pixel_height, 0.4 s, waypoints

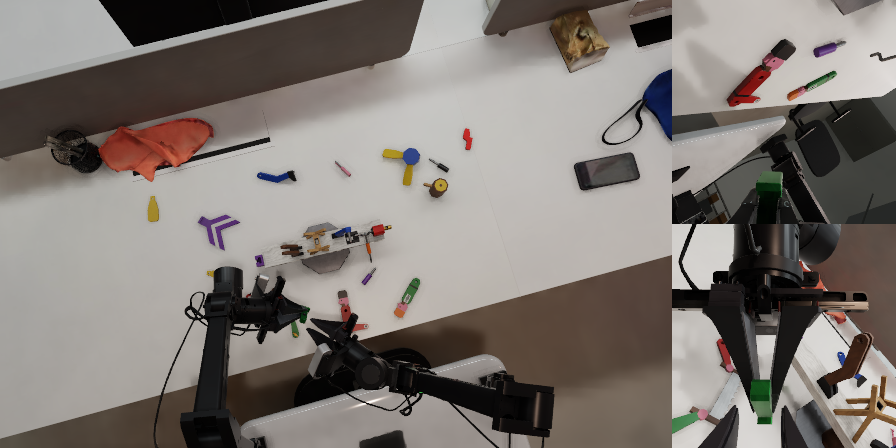R -48 1197 -35, -80 28 54, 34 -53 78, 24. L -81 1229 -2, 84 54 0, 34 -52 78, 12. Camera 1353, 0 99 16, 100 0 0

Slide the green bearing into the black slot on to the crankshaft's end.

R309323152501500501501 L301311123500500500488
